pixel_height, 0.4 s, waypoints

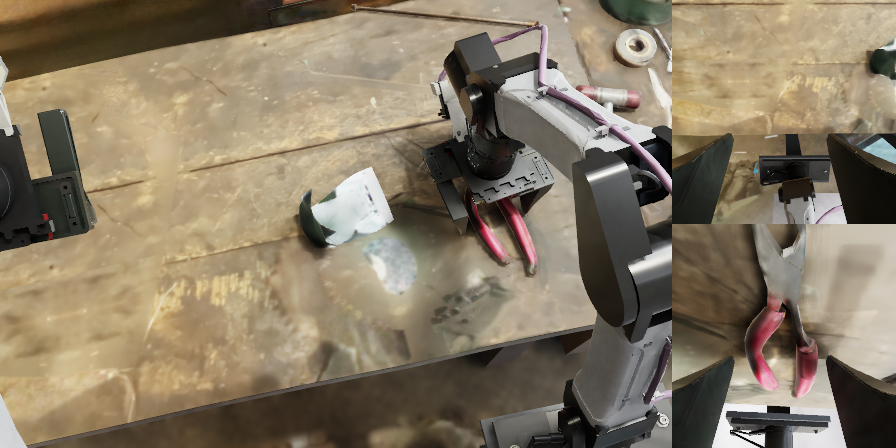R 146 840 324, 0 100 -2, 94 0 33, 87. L -310 549 217, -8 88 48, 98 0 18, 87. Camera 856, -7 93 35, 100 7 0

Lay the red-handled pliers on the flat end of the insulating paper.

R491213016500500500460
